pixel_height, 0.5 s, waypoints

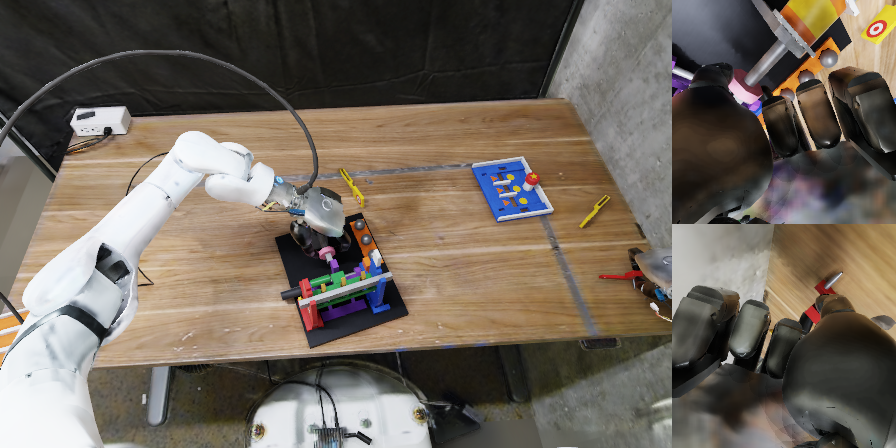R 657 837 427, 28 92 29, -11 33 -94, 10, tips -14 -155 235, -14 -173 236, 3 -143 142, 23 -147 143, 40 -148 124. L -22 796 460, -3 100 0, 94 3 33, 32, tips -44 146 232, -44 188 232, -19 151 138, 1 153 133, 18 163 120. Camera 875, 0 83 55, 100 0 0

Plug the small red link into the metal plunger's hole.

R636274038500500500490t500500500m500500500r500500500 L324246079500500500468t500500500i500500500m500500500
